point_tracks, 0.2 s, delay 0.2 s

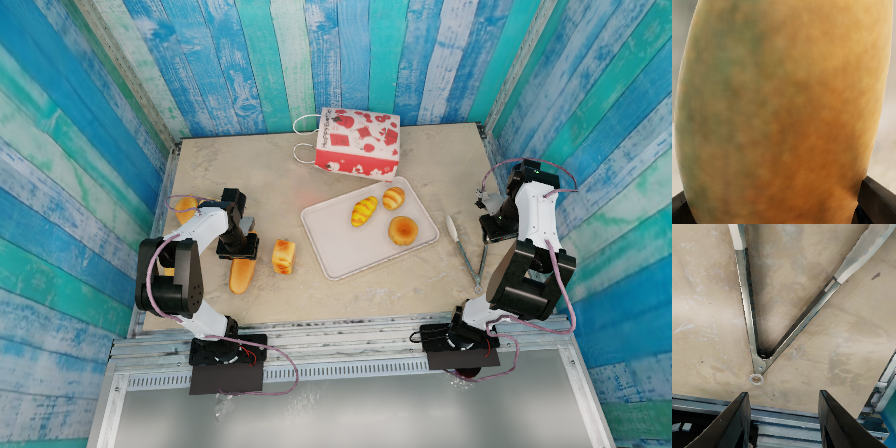R 412 39 939, 2 50 86, 96 -24 12, 34. L -267 96 1037, 2 49 87, 100 2 -4, 58. Camera 980, -2 -49 -87
0: (510.5, 215.0, 0.835)
1: (482.7, 241.4, 0.936)
2: (501.2, 236.5, 0.942)
10: (233.3, 237.9, 0.933)
11: (257.7, 257.2, 1.035)
12: (231.3, 256.5, 1.038)

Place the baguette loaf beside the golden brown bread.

0: (510.5, 215.1, 0.835)
1: (482.7, 241.5, 0.936)
2: (501.3, 236.6, 0.942)
10: (233.3, 238.0, 0.933)
11: (262.2, 257.6, 1.035)
12: (226.9, 256.7, 1.038)
